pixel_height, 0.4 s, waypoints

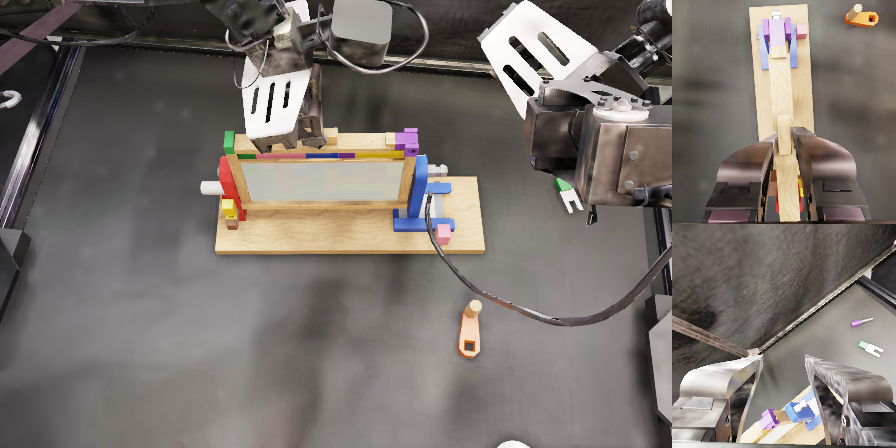R 174 410 338, 13 62 77, 74 46 -50, 37. L -25 510 346, 31 95 -4, -7 -2 -100, 10. Camera 699, -1 90 43, 100 1 0

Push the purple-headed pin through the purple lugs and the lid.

R559090238481527519499 L311137178499500504490
